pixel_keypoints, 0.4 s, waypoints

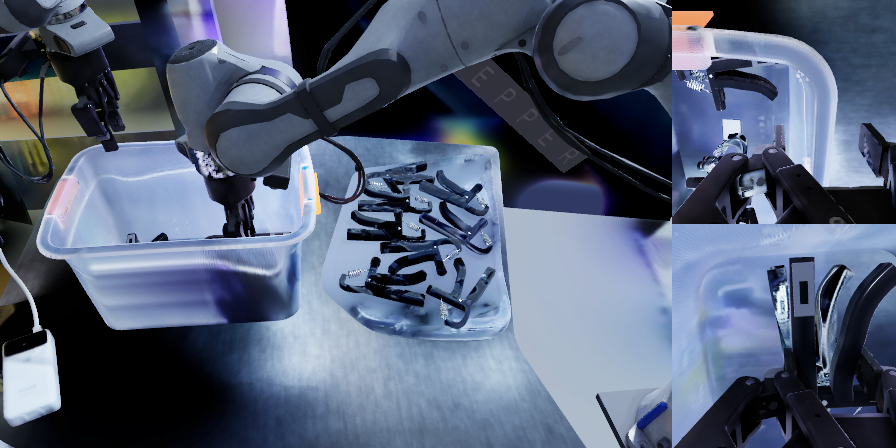R -149 33 921, 11 75 65, 2 65 -76, 46. L -369 -146 906, 12 73 67, -9 -66 74, 57. Camera 725, 0 -75 -67

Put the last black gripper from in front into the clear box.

R399450510415528491413543524 L249270500285352498275387502
